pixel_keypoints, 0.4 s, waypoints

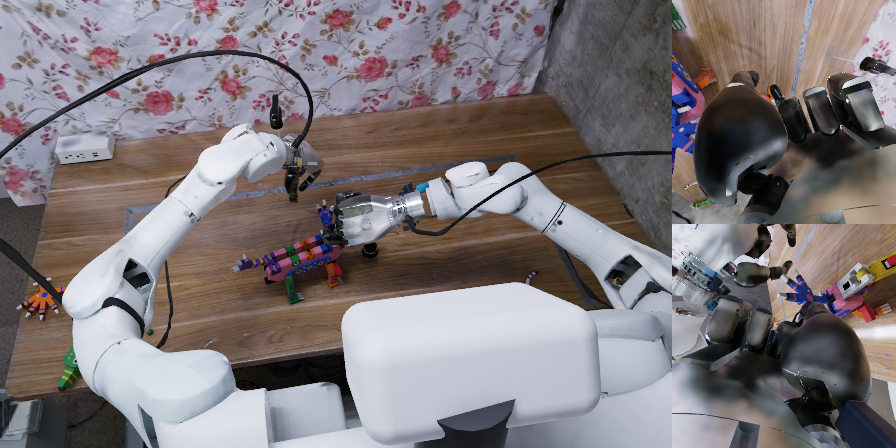R -3 8 1097, -45 5 89, 88 -16 45, 3, tips 5 -165 232, 6 -175 234, 9 -149 145, 31 -152 139, 49 -153 126. L -84 -68 1199, -21 60 77, 36 -69 63, 22, tips -31 156 224, -31 187 222, -17 158 128, 3 162 122, 21 171 111. Camera 1060, 0 -62 -78

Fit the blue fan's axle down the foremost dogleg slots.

R528505504495511505502508502t500501500 L472399500465447498460462502t500500500i500500500r500500500
